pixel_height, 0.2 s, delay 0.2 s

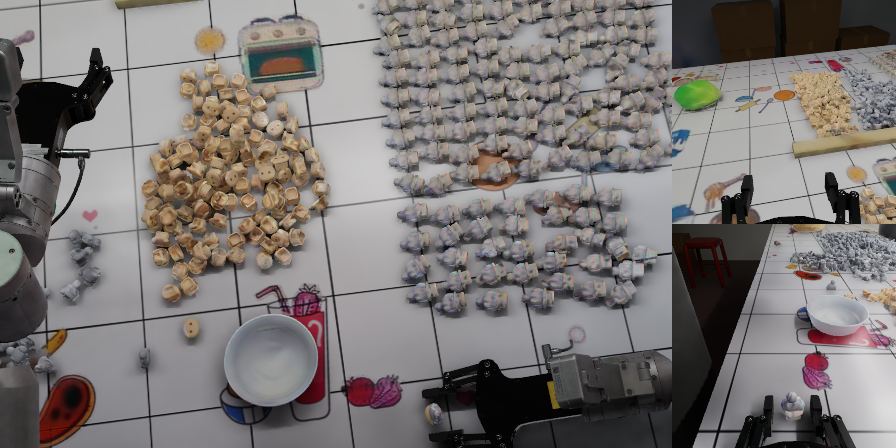R 107 860 84, -95 29 -13, -13 -1 99, 35. L -274 725 405, -2 29 96, 100 4 1, 70. Camera 874, 0 95 31, 100 0 0

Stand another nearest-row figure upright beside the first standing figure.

R453411030503498484501
